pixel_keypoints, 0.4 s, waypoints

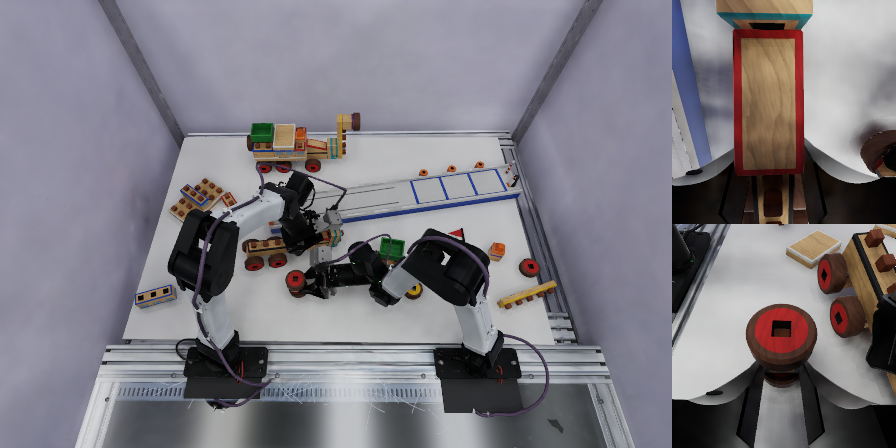R -86 157 969, -98 11 17, -2 -87 49, 31. L -106 63 1046, 28 45 85, 27 81 -52, 40. Camera 960, -2 -51 -86

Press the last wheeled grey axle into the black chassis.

R512583501468594510468584494 L446502494464534505463525485
